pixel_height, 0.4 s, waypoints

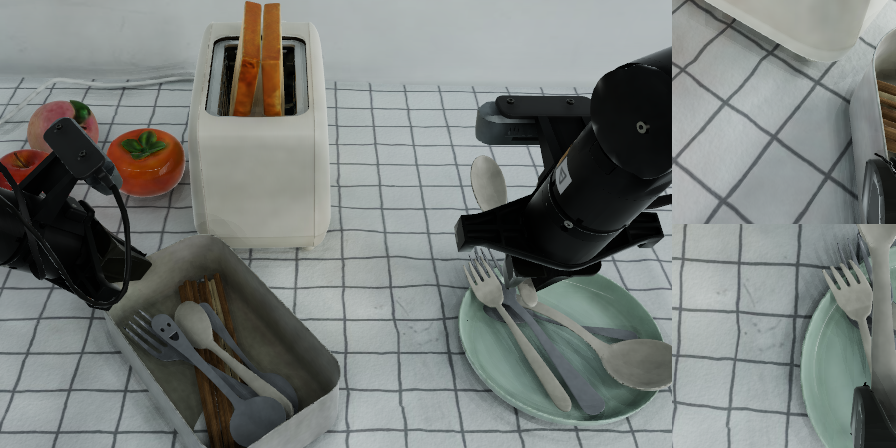R 158 406 383, -9 94 33, 99 6 11, 12. L -173 464 438, 53 74 41, 62 -1 -78, 2. Camera 520, 2 68 73, 100 -2 0

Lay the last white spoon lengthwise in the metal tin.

R529269126506450494488 L132264056501501501498
